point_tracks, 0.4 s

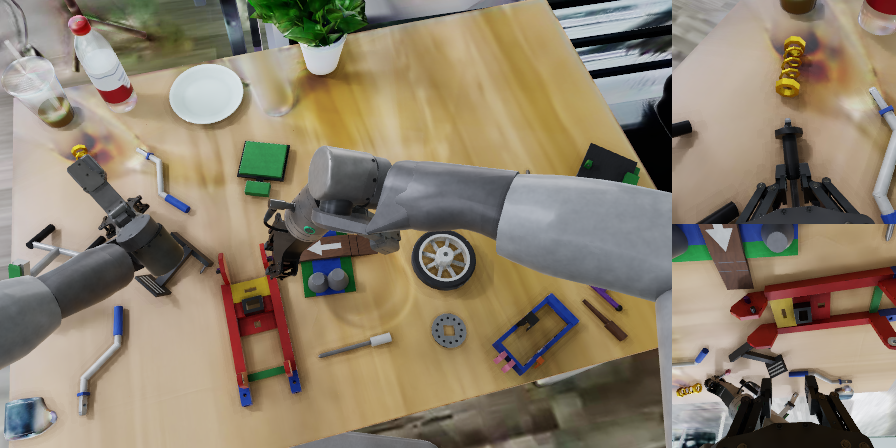R -93 50 768, -42 39 82, 9 92 -39, 31. L -401 -27 965, -52 -25 82, 72 -64 27, 13. Camera 878, 0 -43 -90
0: (303.0, 226.9, 0.670)
1: (271.7, 241.9, 0.778)
2: (273.3, 274.8, 0.758)
10: (131.4, 225.6, 0.867)
11: (125.6, 203.6, 0.969)
12: (110.6, 215.0, 0.960)

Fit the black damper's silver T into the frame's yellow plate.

0: (303.0, 226.8, 0.670)
1: (271.6, 241.5, 0.778)
2: (273.2, 275.3, 0.758)
10: (129.8, 224.3, 0.862)
11: (121.3, 204.7, 0.962)
12: (112.2, 211.6, 0.957)
